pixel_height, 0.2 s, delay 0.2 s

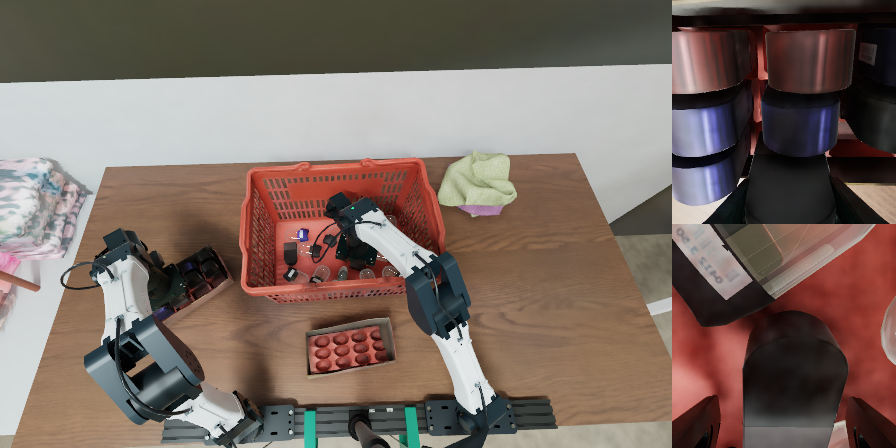R 63 887 345, 5 100 -4, 97 -6 -25, 61. L -398 822 225, -4 100 3, 80 1 60, 36. Camera 916, 0 89 46, 100 0 0

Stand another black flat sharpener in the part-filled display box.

R357261029499500500491 L176298082497500497489
